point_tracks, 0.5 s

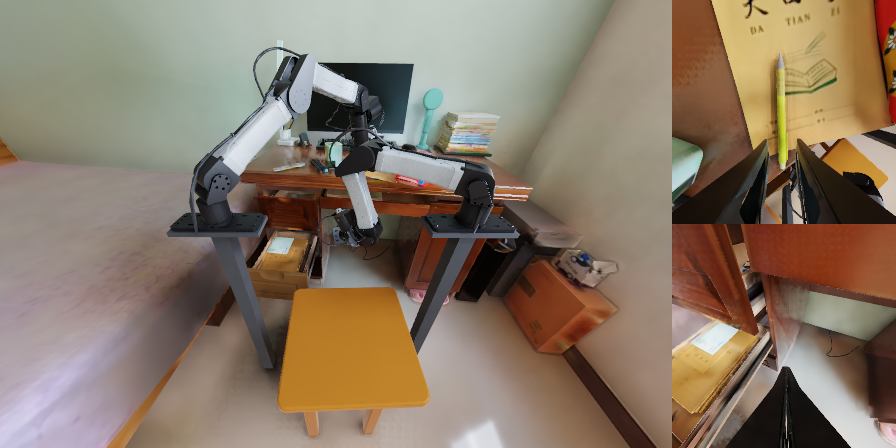R 12 28 886, -30 -12 95, 94 -18 28, 0. L 114 -247 835, 22 66 72, 70 41 -59, 29. Camera 307, 2 -83 -56
0: (348.9, 235.2, 0.772)
1: (336.6, 231.0, 0.883)
2: (341.0, 230.1, 0.889)
10: (360.2, 133.8, 0.749)
11: (369.2, 164.2, 0.820)
12: (359.7, 161.4, 0.850)

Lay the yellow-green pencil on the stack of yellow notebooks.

10: (359.3, 142.3, 0.766)
11: (367.7, 171.3, 0.838)
12: (359.0, 168.5, 0.866)
